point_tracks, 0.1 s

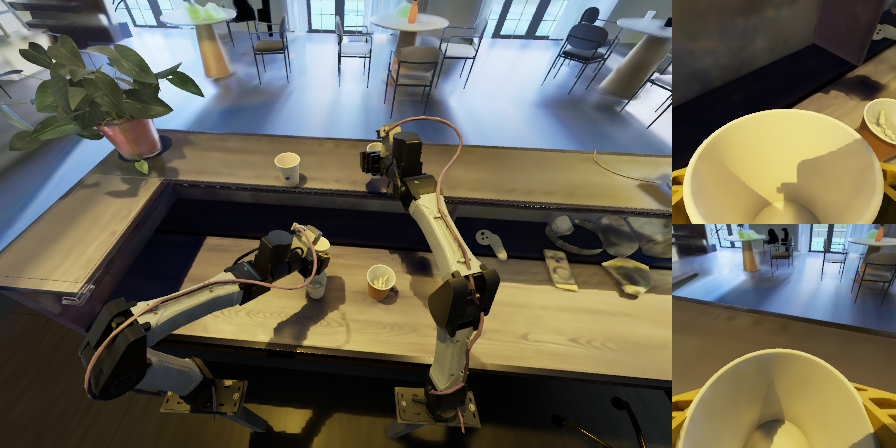R 121 -206 793, -24 -54 80, 97 -19 16, 67. L -57 74 792, 59 -23 78, 75 50 -42, 67. Camera 857, 1 -66 -75
0: (394.5, 169.1, 0.696)
1: (363.3, 155.6, 0.786)
2: (391.5, 151.3, 0.800)
10: (286.6, 263.5, 0.699)
11: (327.6, 257.7, 0.774)
12: (306.0, 241.5, 0.810)

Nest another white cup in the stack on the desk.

0: (394.5, 169.0, 0.696)
1: (364.1, 155.5, 0.786)
2: (390.8, 151.4, 0.799)
10: (287.4, 265.9, 0.705)
11: (328.3, 259.4, 0.778)
12: (308.1, 243.8, 0.814)
